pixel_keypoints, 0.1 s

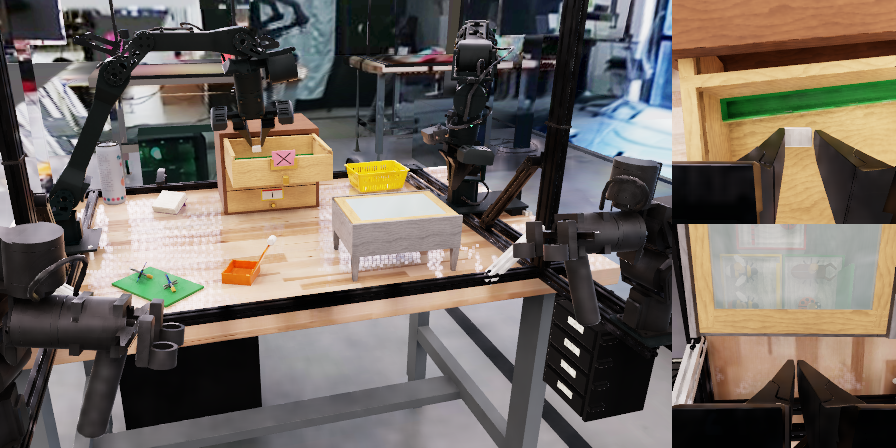R 235 -82 1186, -13 94 33, -23 -35 91, 0. L -182 -185 1348, 1 71 70, 99 -11 10, 19. Camera 503, 0 -93 -36

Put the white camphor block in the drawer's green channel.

R629351500619441500615437500 L417311507428378507414380506
